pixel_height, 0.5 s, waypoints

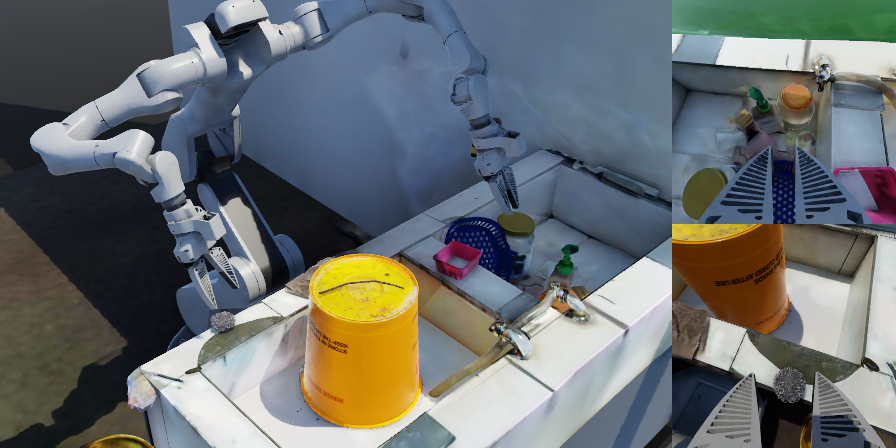R -268 1126 1354, 38 90 -21, -48 0 -88, 75. L 463 1068 1642, 38 89 -24, -64 7 -77, 27. Camera 1218, 0 56 83, 100 0 0

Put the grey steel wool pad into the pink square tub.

R216295084501499500502 L513206149499500500501
